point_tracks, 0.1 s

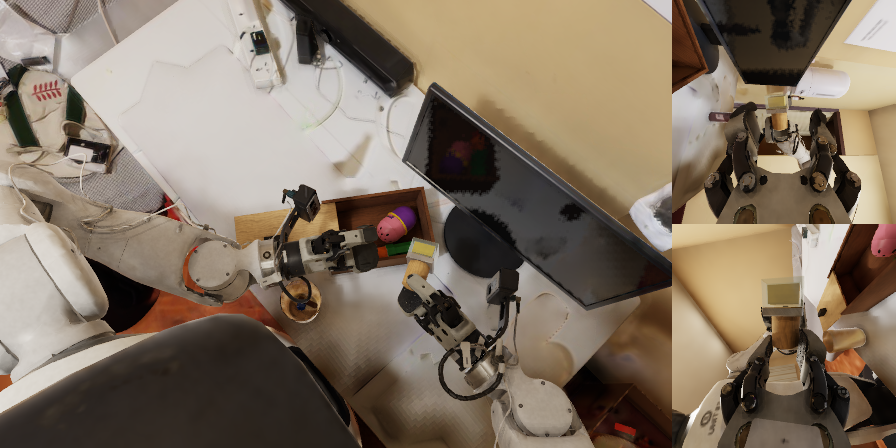R 116 93 815, -63 -71 33, -2 43 90, 35. L 58 30 837, 98 -20 -1, -9 -40 -91, 67. Camera 1041, 0 -27 -96
0: (466.0, 345.1, 0.776)
1: (413.9, 278.4, 0.791)
2: (408.7, 290.0, 0.840)
10: (298.3, 258.2, 0.838)
11: (371.5, 232.4, 0.797)
12: (373.0, 252.6, 0.876)

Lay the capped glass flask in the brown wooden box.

0: (466.4, 345.8, 0.774)
1: (412.0, 283.5, 0.809)
2: (410.5, 288.1, 0.827)
10: (289.1, 255.4, 0.841)
11: (361.4, 228.9, 0.800)
12: (363.8, 249.4, 0.880)
